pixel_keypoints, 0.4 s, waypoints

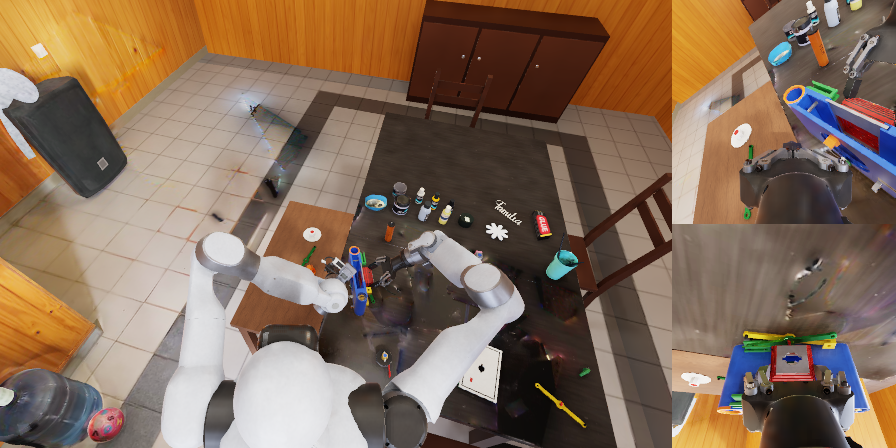R 120 209 1250, -73 48 48, 10 77 -63, 68. L 11 158 1259, 9 -18 98, 73 68 5, 0. Camera 1162, 2 -63 -77

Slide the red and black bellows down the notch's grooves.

R557562500529565503533599497
